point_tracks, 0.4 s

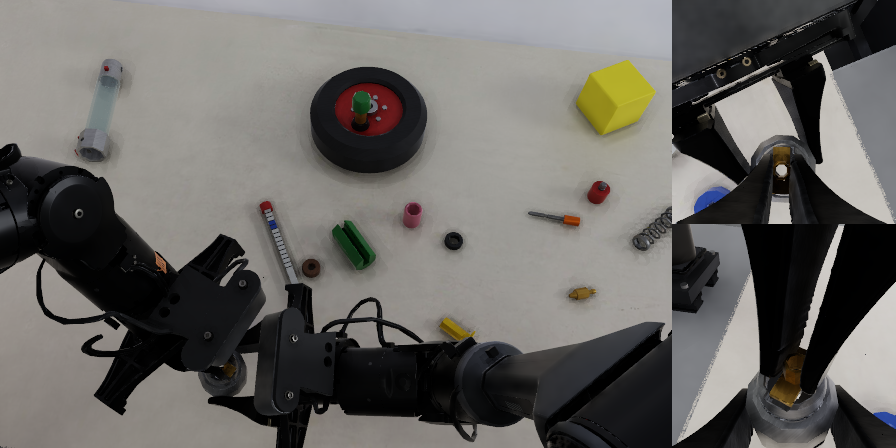R -103 144 643, -90 11 42, 5 -93 37, 44. L -108 120 599, 35 60 72, -54 76 -36, 9. Camera 722, 0 -49 -87
0: (341.6, 370.9, 0.593)
1: (224.3, 408.2, 0.631)
2: (231.9, 340.8, 0.655)
10: (140.1, 287.8, 0.513)
11: (205.4, 372.6, 0.594)
12: (225.4, 345.2, 0.605)

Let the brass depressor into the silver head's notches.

0: (341.7, 371.0, 0.593)
1: (227.0, 384.4, 0.639)
2: (229.4, 363.3, 0.647)
10: (139.0, 294.2, 0.510)
11: (207.3, 372.9, 0.594)
12: (220.9, 354.1, 0.602)
